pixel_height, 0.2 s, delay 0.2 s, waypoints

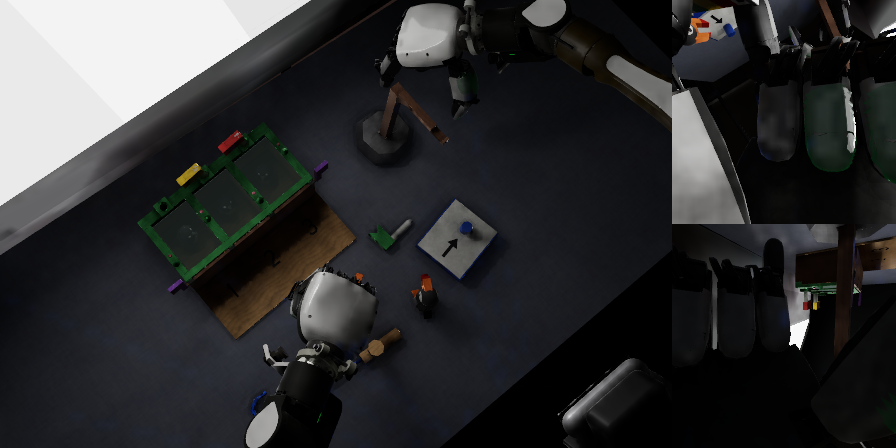R 133 1155 469, -24 78 -58, 89 -7 -46, 95, tips 25 134 70, 27 12 78, 19 75 5, 35 73 -7, 50 72 -24. L -5 1096 125, 36 93 7, 30 -19 94, 27, tips 39 -104 66, 38 -52 69, 19 -76 8, 34 -74 -5, 46 -74 -24. Camera 1218, 0 97 22, 100 0 0

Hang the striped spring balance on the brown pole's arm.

R422093062500500500500 L354291135506511512473t500499500i500501500
